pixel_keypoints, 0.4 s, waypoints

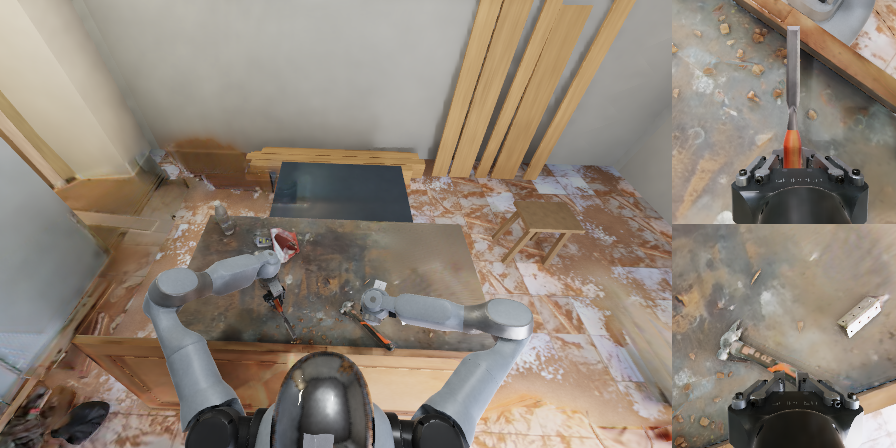R 145 370 1149, 8 43 90, 94 28 -22, 14. L -250 362 1245, 3 73 69, -84 39 -38, 24. Camera 1251, 2 -66 -75

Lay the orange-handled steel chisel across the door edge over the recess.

R537630500531634501541640499 L472601506471625510477624499
